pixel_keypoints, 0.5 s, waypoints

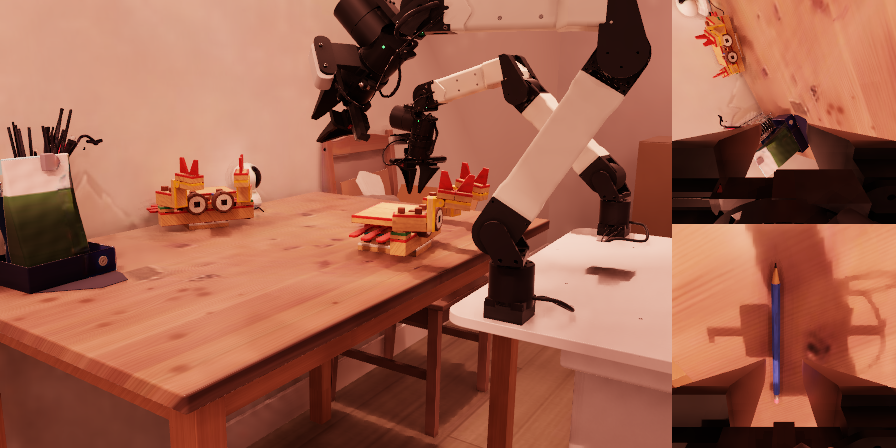R 207 -92 1702, -9 94 33, -88 8 -47, 30. L -22 -153 1009, -56 52 65, 19 84 -51, 45. Camera 334, 0 -98 -21

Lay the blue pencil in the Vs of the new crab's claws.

R583385507587450509570452507 L531276500490379499482328501
